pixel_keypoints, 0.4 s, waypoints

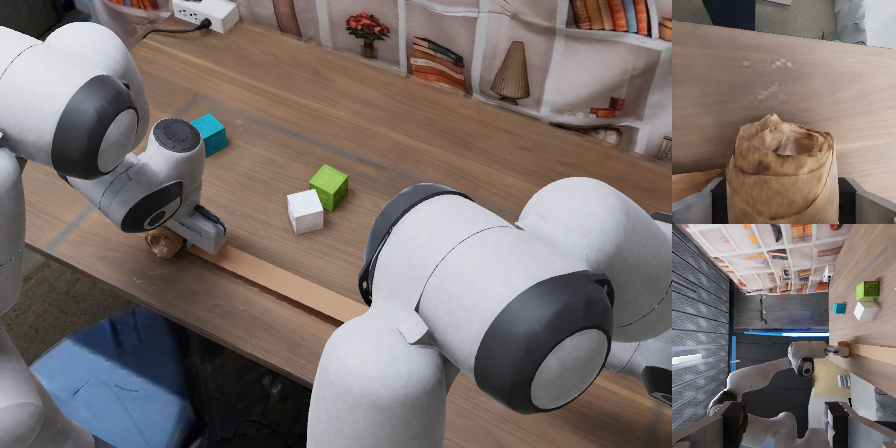R 231 74 964, -86 -45 23, -8 58 81, 50. L -292 11 1335, -21 50 84, -85 -52 10, 59. Camera 1110, 0 -61 -79

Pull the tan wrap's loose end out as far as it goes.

R767652500688563498672607502 L340456500315488500360530500
